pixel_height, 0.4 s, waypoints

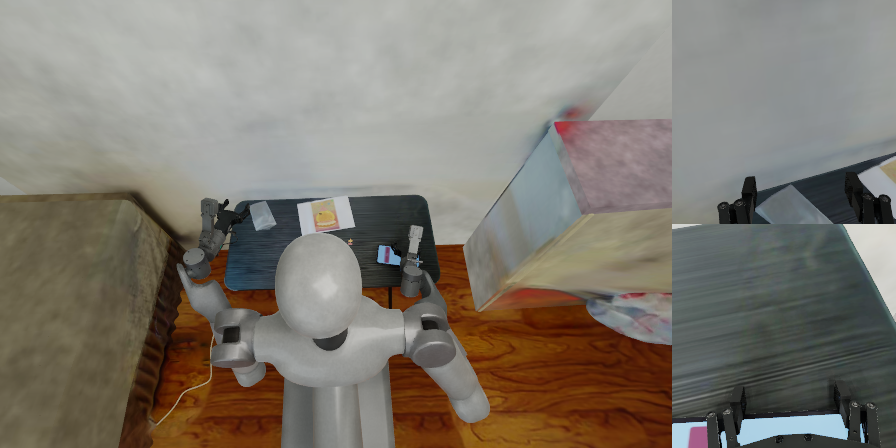R 245 1213 543, 11 63 77, 99 0 -15, 70. L -356 1002 603, 24 26 94, 97 -3 -24, 70. Camera 1228, -2 88 47, 100 2 0

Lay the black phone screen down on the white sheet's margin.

R405258016499530501500
